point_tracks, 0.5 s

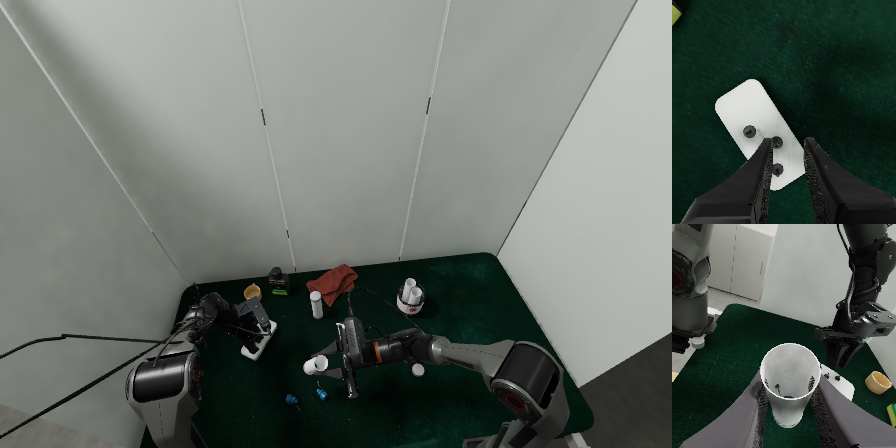R -42 333 728, -96 25 14, -17 -88 44, 31. L -236 329 917, 34 53 78, 55 56 -62, 24. Camera 975, -3 -70 -71
0: (367.6, 354.3, 0.711)
1: (320.1, 376.0, 0.716)
2: (317.0, 352.6, 0.739)
10: (233.3, 322.6, 0.823)
11: (260.2, 339.6, 0.903)
12: (254.5, 328.1, 0.930)

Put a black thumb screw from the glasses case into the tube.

0: (367.6, 354.2, 0.711)
1: (319.2, 368.6, 0.723)
2: (317.9, 359.5, 0.732)
10: (231.7, 320.8, 0.827)
11: (257.8, 337.9, 0.908)
12: (252.2, 326.3, 0.935)
